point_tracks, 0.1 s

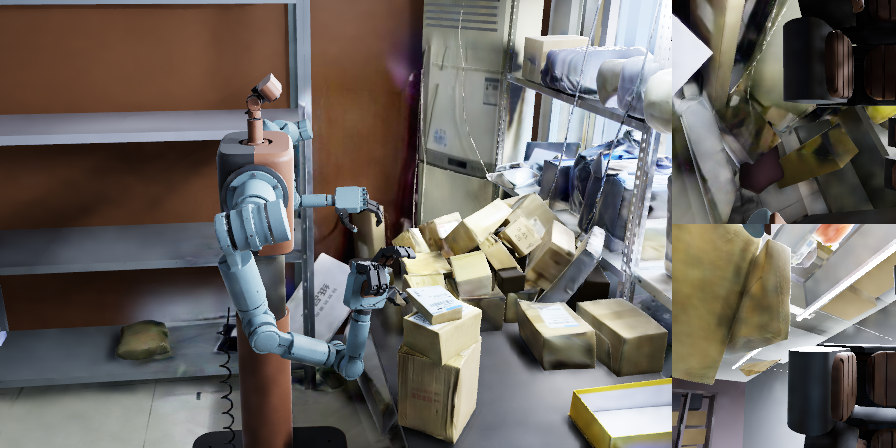R 167 133 1602, 66 18 -73, 19 90 40, 83, tips -74 -61 116, -96 -156 118, -73 -169 115, -14 -81 61, 5 -91 50. L 102 1 2539, 13 75 65, 93 -32 17, 74, tips -75 68 112, -88 152 115, -65 166 113, -12 82 61, 8 91 51. Base. Head 0 50. Camera 966, 0 -94 -34
0: (371.2, 269.4, 1.689)
1: (403.9, 261.6, 1.581)
2: (410.5, 299.8, 1.622)
3: (-0.074, -0.061, 0.116)
4: (-0.096, -0.156, 0.118)
5: (-0.073, -0.169, 0.115)
6: (-0.014, -0.081, 0.061)
7: (0.005, -0.091, 0.050)
10: (359.9, 199.3, 2.461)
11: (375.2, 220.2, 2.547)
12: (351.8, 228.3, 2.531)
13: (-0.075, 0.068, 0.112)
14: (-0.088, 0.152, 0.115)
15: (-0.065, 0.166, 0.113)
16: (-0.012, 0.082, 0.061)
17: (0.008, 0.091, 0.051)
base: (0.000, 0.000, 0.000)
head: (0.000, 0.873)

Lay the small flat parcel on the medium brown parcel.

0: (370.2, 266.2, 1.697)
1: (402.3, 256.8, 1.588)
2: (409.4, 298.5, 1.633)
3: (-0.074, -0.059, 0.117)
4: (-0.099, -0.161, 0.117)
5: (-0.076, -0.175, 0.113)
6: (-0.014, -0.081, 0.062)
7: (0.005, -0.091, 0.051)
10: (359.9, 199.3, 2.461)
11: (375.4, 220.1, 2.547)
12: (351.6, 228.4, 2.530)
13: (-0.075, 0.069, 0.112)
15: (-0.065, 0.165, 0.113)
head: (-0.001, 0.874)
